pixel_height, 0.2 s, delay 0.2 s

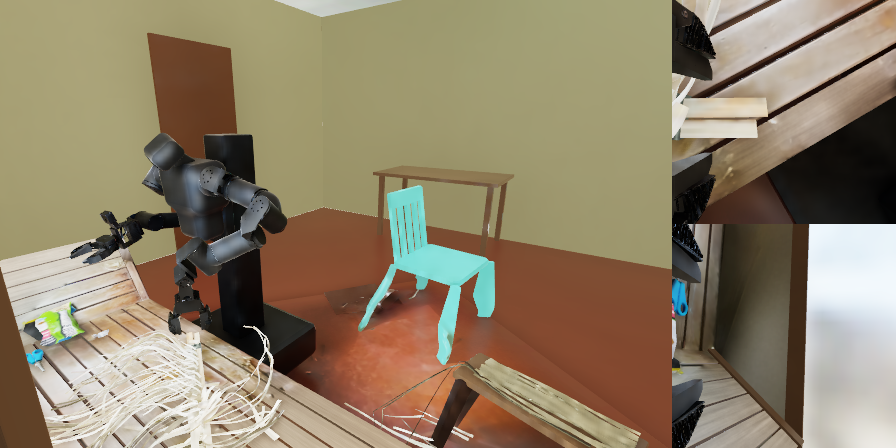R -1010 524 1259, -47 23 -85, -88 -1 48, 82. L -518 727 1102, -9 98 19, 91 0 41, 65. Camera 790, 0 28 96, 100 0 0

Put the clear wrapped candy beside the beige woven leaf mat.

L180328074500508500501
